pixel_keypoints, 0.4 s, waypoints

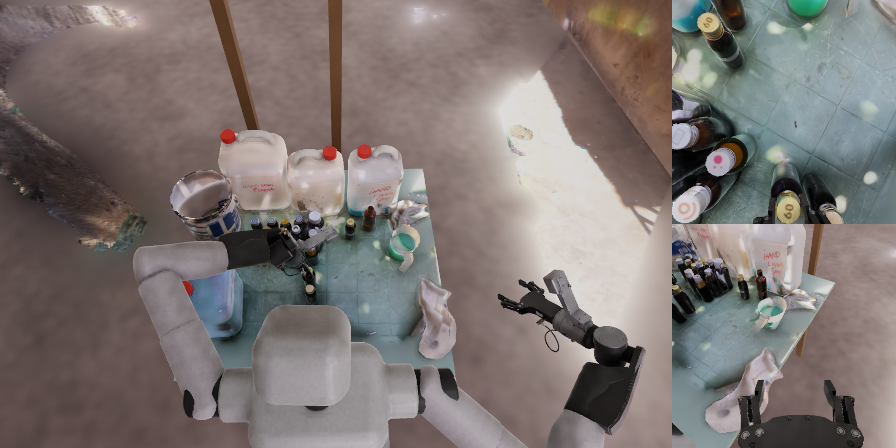R 486 184 1039, -43 -31 85, 85 -45 26, 70. L -94 160 1265, 20 38 90, 52 74 -43, 28. Camera 1298, -1 -49 -87

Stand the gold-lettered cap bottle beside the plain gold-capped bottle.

L462557502474575507471568498
